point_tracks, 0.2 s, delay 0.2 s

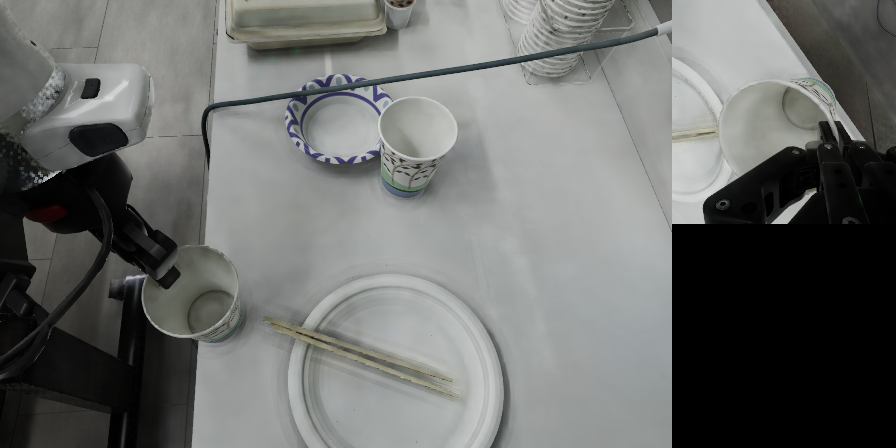R -167 48 462, 23 60 77, -79 -35 51, 5. Camera 539, 2 -45 -89
0: (85.8, 193.8, 0.370)
1: (171.9, 278.8, 0.456)
2: (156.2, 268.2, 0.469)

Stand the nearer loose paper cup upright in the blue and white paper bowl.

0: (85.4, 158.8, 0.345)
1: (179.1, 246.0, 0.438)
2: (163.1, 240.6, 0.446)
